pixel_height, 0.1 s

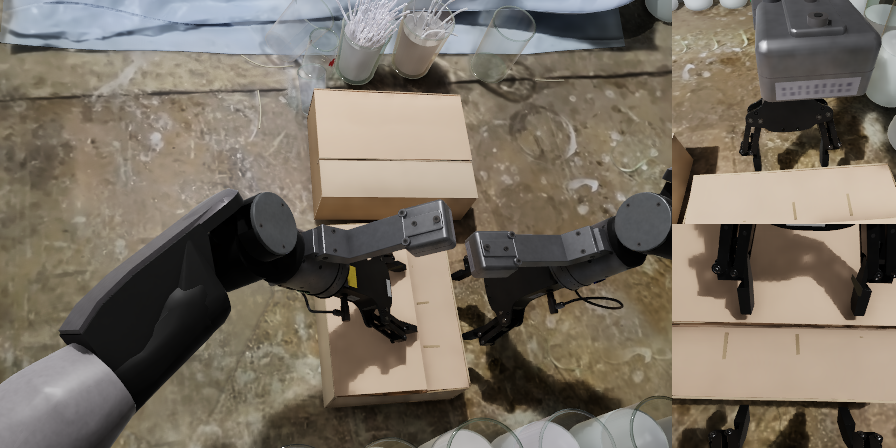R 306 798 285, -46 88 -5, -10 1 100, 70. L 213 771 279, 73 68 7, 9 1 -100, 70. Camera 859, 16 89 43, 99 -17 0

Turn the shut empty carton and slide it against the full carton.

R468304061500500500501 L397297085499500501499
